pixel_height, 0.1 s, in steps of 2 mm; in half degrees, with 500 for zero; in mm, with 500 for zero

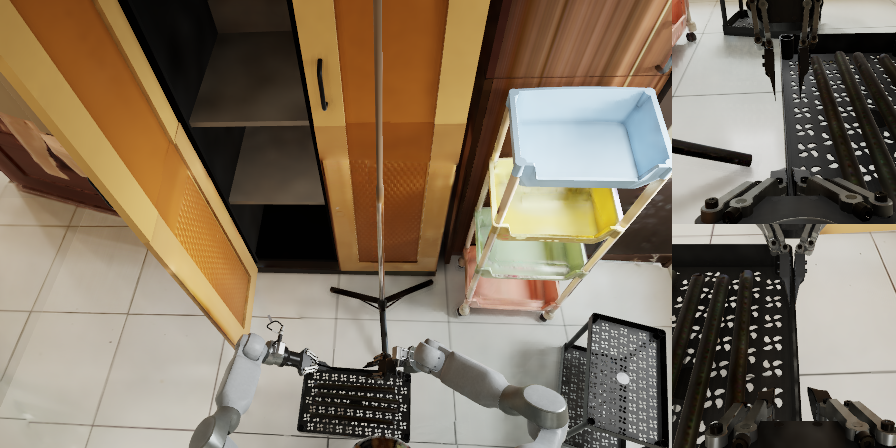R -42 1626 468, -69 72 7, 9 0 100, 28. L -161 1634 485, 83 55 -8, -10 0 -100, 4. Camera 1839, -7 83 55, 100 9 0

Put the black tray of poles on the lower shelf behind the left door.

R376370123500503501501 L331369102500500500496
